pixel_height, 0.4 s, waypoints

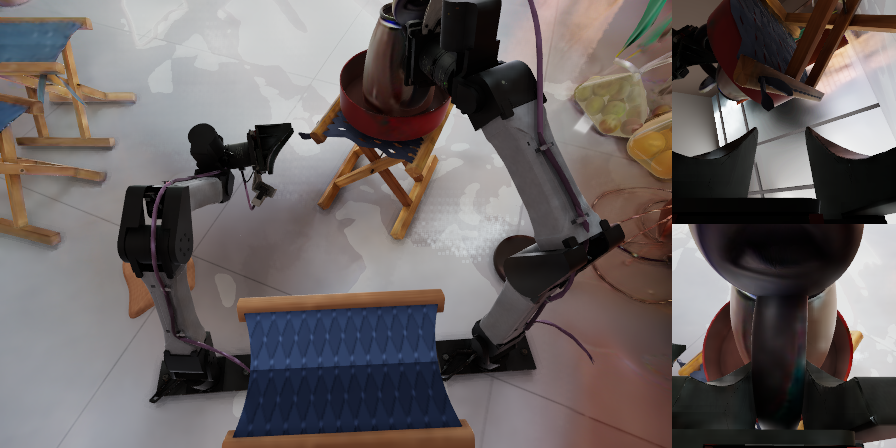R 138 405 602, -21 27 94, 98 -1 22, 33. L -123 583 610, 99 -4 16, -5 82 57, 51. Camera 850, -2 85 52, 100 2 0

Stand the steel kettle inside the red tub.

R411073424498497500467 L288132268500500500501
